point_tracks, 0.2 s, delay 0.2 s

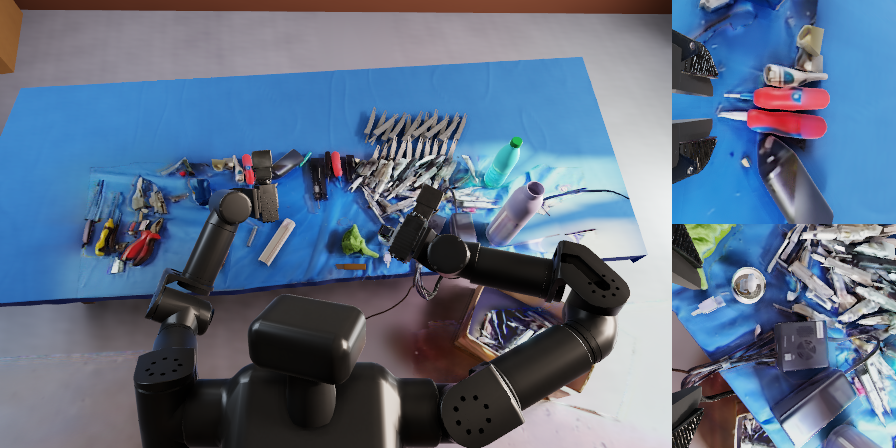R 191 58 1134, 19 12 98, 87 45 -22, 82. L -231 -85 1303, -26 -13 96, 96 -11 25, 21. Camera 1178, 0 -44 -90
0: (409.0, 242.9, 1.017)
1: (392.3, 237.4, 1.145)
2: (428.2, 255.7, 1.123)
10: (262.0, 198.2, 1.188)
11: (264.8, 194.8, 1.308)
12: (251.0, 196.0, 1.298)

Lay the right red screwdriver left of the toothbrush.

0: (409.0, 242.9, 1.017)
1: (392.3, 237.5, 1.145)
2: (428.2, 255.7, 1.123)
10: (262.4, 196.0, 1.196)
11: (265.0, 192.8, 1.316)
12: (251.7, 194.0, 1.306)
